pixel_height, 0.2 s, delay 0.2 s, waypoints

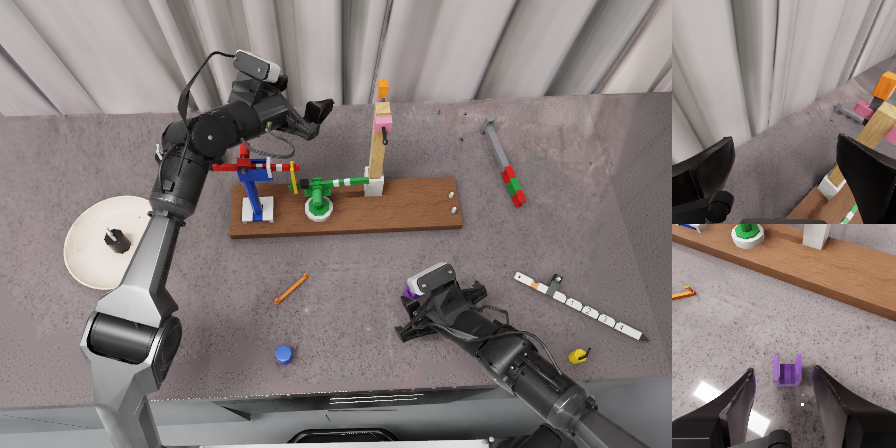R 141 783 260, -35 71 61, 87 1 49, 48. L -54 593 528, 58 42 70, 79 -6 -61, 89. Camera 852, 0 89 45, 100 0 0

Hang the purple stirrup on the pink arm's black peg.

R416291060501501500501 L303098259500500499501
